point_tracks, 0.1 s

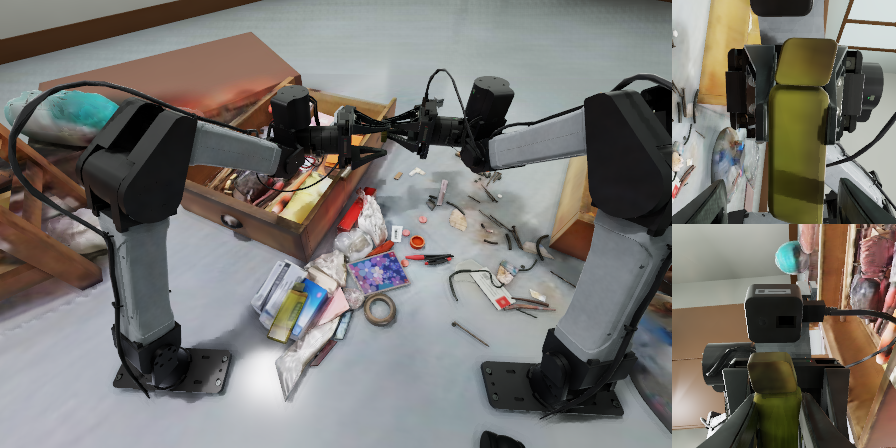R 110 -204 578, -97 -14 19, 5 66 75, 22. L 93 -171 559, 100 0 -2, -1 -68 -73, 55. Camera 555, -5 -61 -79
0: (447.8, 131.8, 0.556)
1: (389.2, 118.0, 0.563)
2: (387.3, 136.2, 0.594)
10: (322.7, 140.5, 0.561)
11: (383.5, 122.6, 0.531)
12: (379.5, 156.0, 0.586)

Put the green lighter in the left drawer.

0: (447.8, 131.8, 0.556)
1: (388.7, 122.9, 0.571)
2: (387.8, 131.7, 0.586)
10: (323.5, 138.1, 0.560)
11: (384.4, 119.7, 0.531)
12: (380.7, 152.8, 0.584)
